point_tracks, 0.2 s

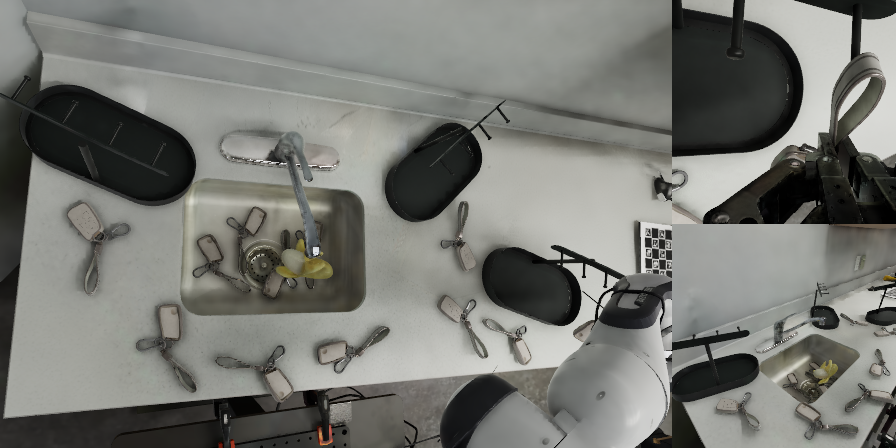R 631 219 972, 10 1 99, 97 23 -10, 9. Camera 1018, 36 -16 -92
0: (648.6, 333.6, 0.853)
1: (608.8, 319.2, 0.973)
2: (622.1, 322.4, 0.971)

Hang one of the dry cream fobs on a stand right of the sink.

0: (648.6, 331.1, 0.855)
1: (611.0, 317.6, 0.975)
2: (620.2, 319.8, 0.973)
